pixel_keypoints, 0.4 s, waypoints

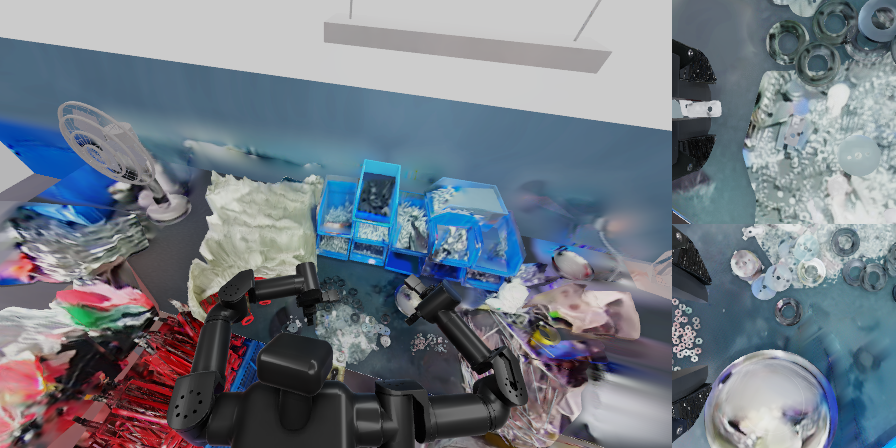R 335 398 1096, -14 55 82, 77 -46 44, 58. L -127 436 1176, -8 67 74, 25 73 -64, 15. Camera 1234, 3 -66 -75

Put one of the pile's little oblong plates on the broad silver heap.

R589625500572644503581630497 L497646466501659481498653472
